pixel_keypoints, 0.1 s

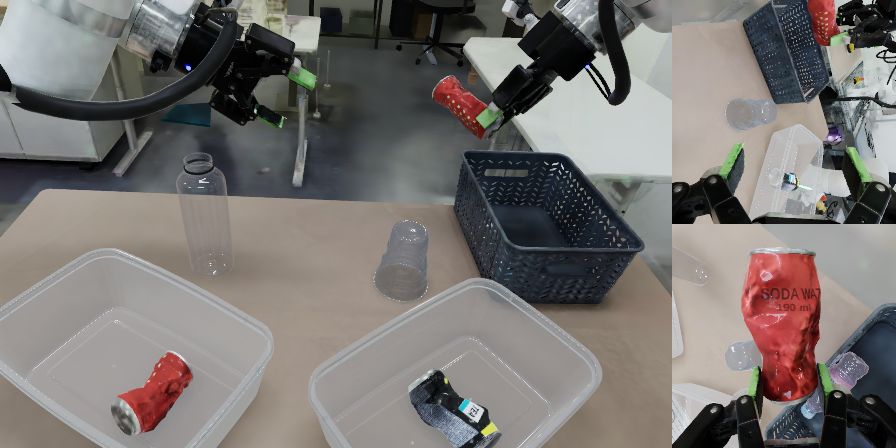R 252 -167 765, -60 61 52, 60 -9 79, 50. L -53 -164 648, 84 38 38, 53 -41 -74, 83. Camera 573, 6 -79 -61

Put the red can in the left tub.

R707267489639347501646354460 L401255527498281528460356522
